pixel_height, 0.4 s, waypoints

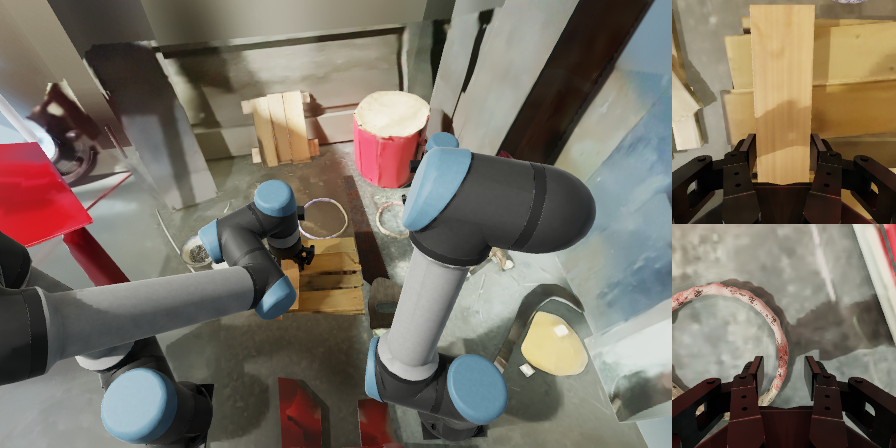R 267 908 656, 0 100 0, 100 0 4, 35. L -111 835 435, 0 100 0, 100 0 2, 44. Camera 946, 1 83 56, 100 -1 0

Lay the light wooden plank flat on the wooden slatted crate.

R418216019500500500496 L291269098500501500465
